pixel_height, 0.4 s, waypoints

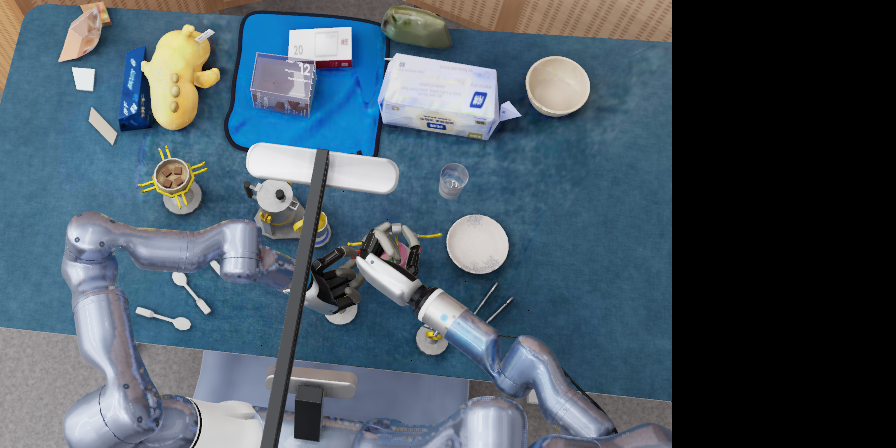R 100 1292 437, 27 45 85, -96 18 21, 16, tips -14 103 113, -32 121 136, -27 82 75, -44 82 67, -61 88 57. L 34 1409 426, 41 22 88, 2 97 -25, 13, tips 28 97 107, 58 117 132, 54 83 87, 90 89 99, 80 91 59. Camera 1505, 0 95 32, 100 0 0

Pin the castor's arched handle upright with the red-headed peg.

R398228211498501499484t500500500 L358255097500500500487t500500500i500500500m500500500
